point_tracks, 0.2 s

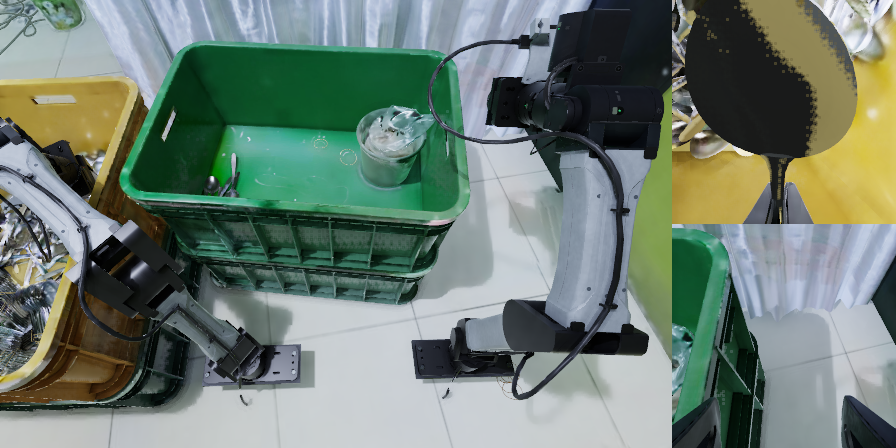R 282 -201 584, 5 -38 92, 100 3 -4, 59. L -478 -88 708, -5 -3 100, -42 -90 -4, 5. Camera 941, -2 -48 -87
0: (546.4, 105.9, 0.473)
1: (485.5, 99.4, 0.586)
2: (535.5, 100.2, 0.582)
10: (45.8, 171.5, 0.588)
11: (89.0, 172.9, 0.707)
12: (94.9, 184.7, 0.708)

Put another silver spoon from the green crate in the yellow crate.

0: (546.4, 105.8, 0.473)
1: (485.2, 99.3, 0.585)
2: (535.7, 100.1, 0.582)
10: (63.9, 176.1, 0.643)
11: (101.2, 181.2, 0.763)
12: (104.9, 189.9, 0.763)
